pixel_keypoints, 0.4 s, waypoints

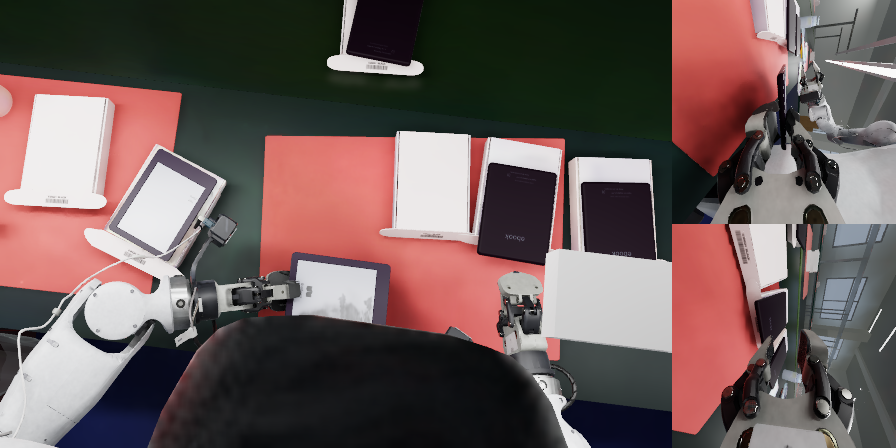R 262 87 891, -5 -88 48, 6 -48 -88, 34. L -66 98 893, 95 -9 29, 28 -13 -95, 9. Camera 1004, 0 -18 -98

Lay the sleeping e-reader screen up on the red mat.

R693706516672603521684579519 L377616509458600515455601505
